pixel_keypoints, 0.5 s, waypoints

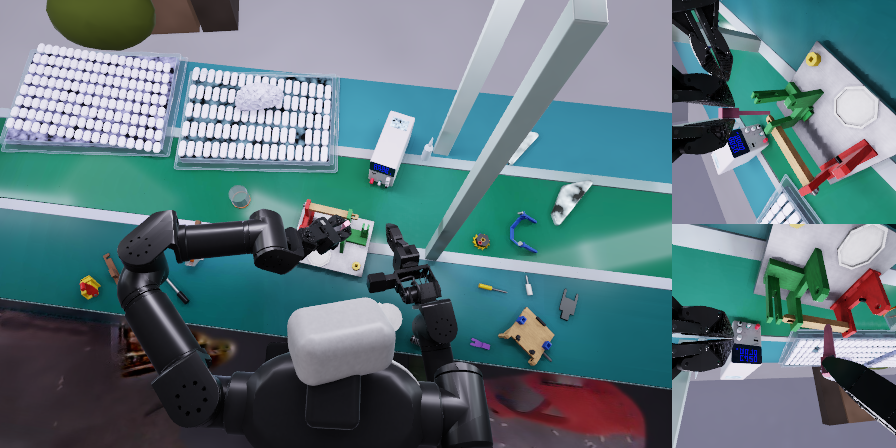R 157 8 1291, -26 -67 70, 2 -73 -69, 0. L 27 3 1242, 45 -20 87, -59 -80 13, 14. Camera 1389, 0 -34 -94

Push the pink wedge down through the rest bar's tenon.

R567547500552508500553500500 L503455554533454528535463526
